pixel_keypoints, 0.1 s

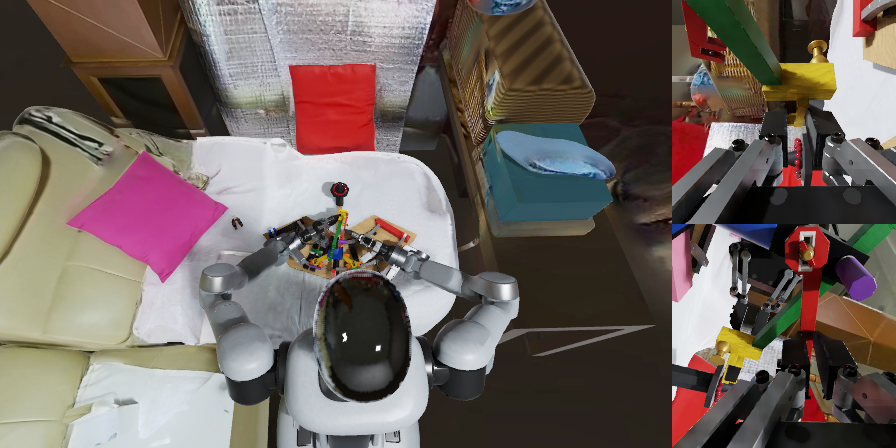R 40 25 1331, -88 -46 12, -8 -11 -99, 10. L 11 -29 1412, 83 -49 28, 0 50 87, 16. Camera 1396, -1 -47 -88

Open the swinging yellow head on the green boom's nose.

R538533501511510500510509509 L478511500503491495503488505
